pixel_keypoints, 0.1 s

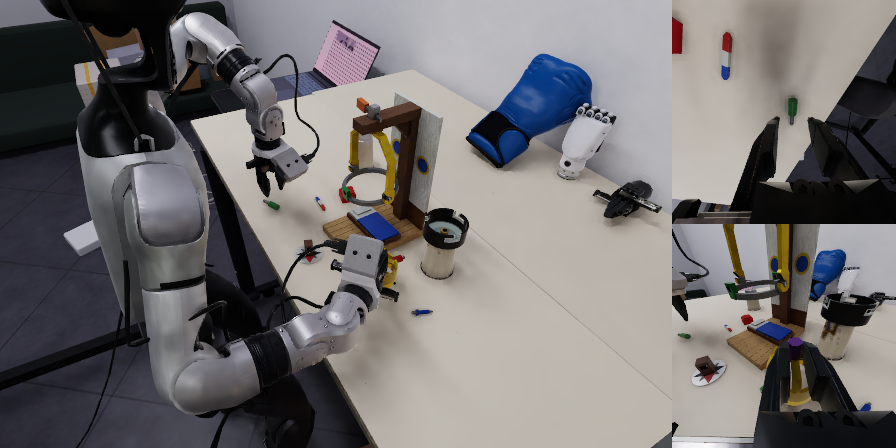R 71 49 707, 37 -54 76, 93 23 -29, 15. L -132 -75 900, 0 74 67, -70 48 -53, 32. Camera 585, -1 -76 -65

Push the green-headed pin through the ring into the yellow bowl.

R518616500536542497548546503 L432378506428461503448443507
